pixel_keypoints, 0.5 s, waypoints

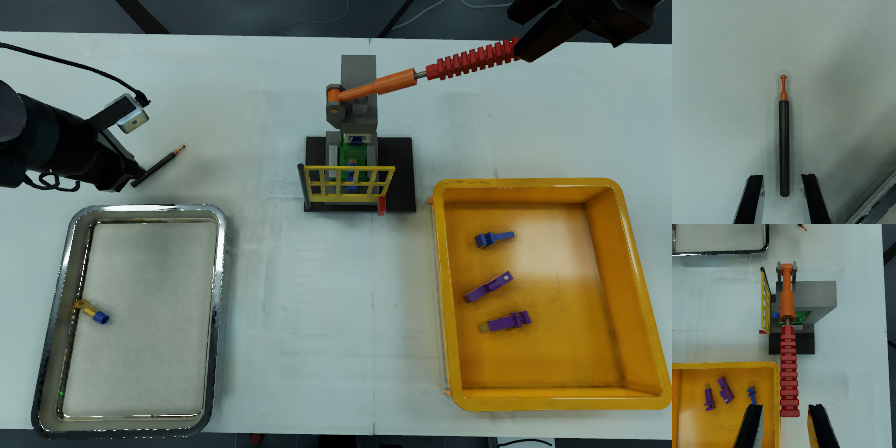R 169 -172 321, -42 26 87, 1 -96 29, 31. L -342 -99 613, 21 7 97, 69 70 -20, 26. Camera 612, 1 -29 -96

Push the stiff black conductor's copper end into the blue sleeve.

R862080500696244498687169502 L251395569318432557304409555
